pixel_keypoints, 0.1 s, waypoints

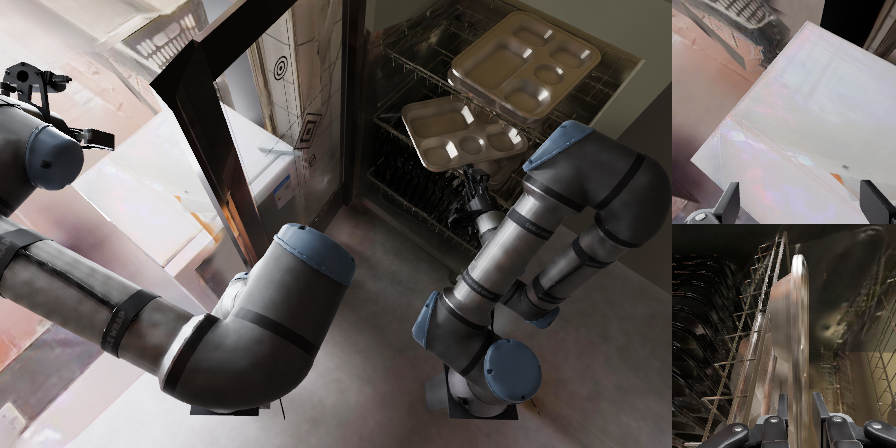R 364 -146 1100, -11 -80 58, -1 -59 -81, 22. L -481 -154 786, 1 -3 100, 100 2 -1, 88. Camera 994, 0 -47 -88

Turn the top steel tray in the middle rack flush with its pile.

R629474474621431479625412472
